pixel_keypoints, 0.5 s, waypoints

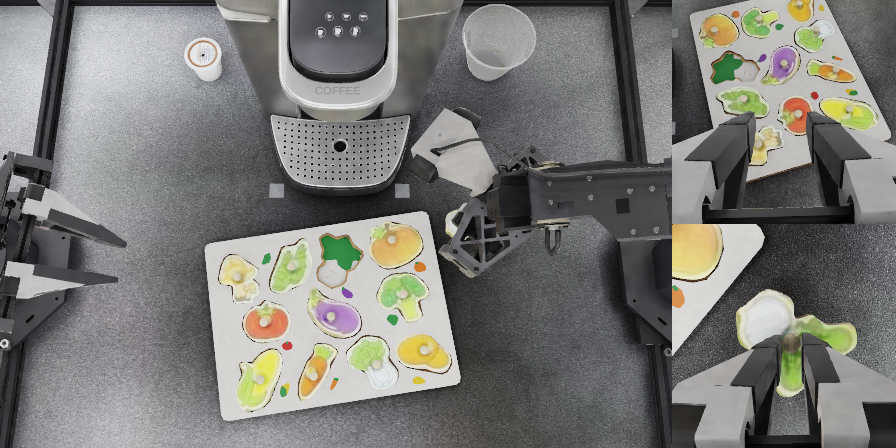R 169 -9 745, -9 9 99, 63 -77 12, 10. L -211 34 563, 88 22 43, -12 96 -26, 28. Camera 792, -1 -25 -97

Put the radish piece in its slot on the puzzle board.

R555487499536530495532508495 L136512500268595499280514501
